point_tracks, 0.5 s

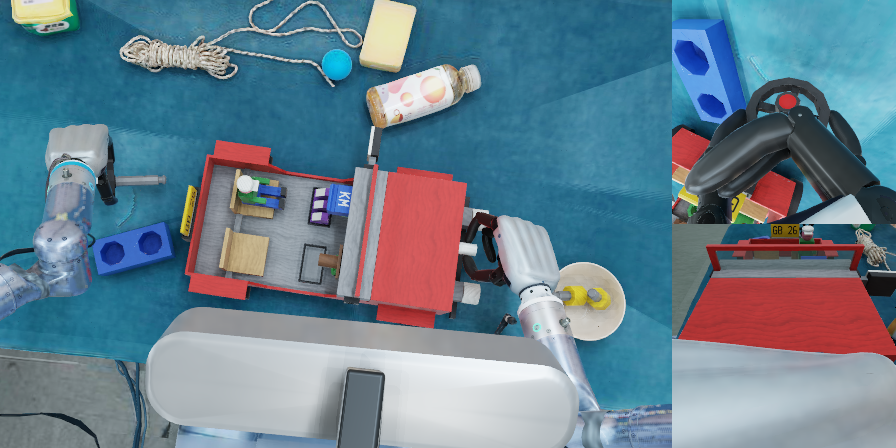R 186 36 1000, -86 -3 52, 14 -97 17, 15, tips -28 100 106, -50 113 131, -53 87 95, -55 85 65, -70 83 53. L -344 -66 1075, 38 37 85, -18 -87 46, 66, tips 27 90 129, 45 141 141, 38 76 82, 48 74 63, 62 70 51. Camera 1112, 0 -17 -99
0: (552.3, 254.2, 0.938)
1: (465.3, 261.8, 0.997)
2: (468.0, 237.3, 1.003)
3: (-0.028, 0.100, 0.106)
4: (-0.050, 0.113, 0.131)
5: (-0.053, 0.087, 0.095)
6: (-0.055, 0.085, 0.065)
7: (-0.070, 0.083, 0.053)
10: (54.2, 143.8, 0.973)
11: (109.8, 157.3, 1.095)
12: (111.5, 204.7, 1.055)
13: (0.027, 0.090, 0.129)
14: (0.045, 0.141, 0.141)
15: (0.038, 0.076, 0.082)
16: (0.048, 0.074, 0.063)
17: (0.062, 0.070, 0.051)

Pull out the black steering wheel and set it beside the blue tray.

0: (552.1, 254.2, 0.938)
1: (465.7, 256.5, 0.998)
2: (467.2, 242.7, 1.001)
3: (-0.029, 0.100, 0.106)
10: (56.9, 147.5, 0.989)
11: (112.1, 172.3, 1.100)
12: (113.0, 194.5, 1.081)
13: (0.027, 0.089, 0.129)
14: (0.045, 0.140, 0.141)
